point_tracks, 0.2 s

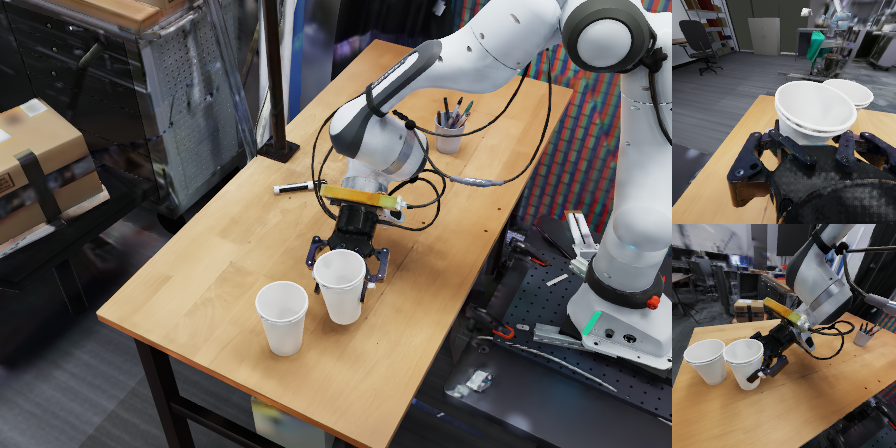R 6 129 1183, -23 91 -35, -97 -17 18, 75. Camera 989, 0 -73 -69
0: (354.5, 234.9, 1.225)
1: (365.9, 302.4, 1.174)
2: (313.7, 292.1, 1.191)

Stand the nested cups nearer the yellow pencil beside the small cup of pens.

0: (357.1, 232.8, 1.223)
1: (369.2, 300.3, 1.171)
2: (316.5, 290.3, 1.189)
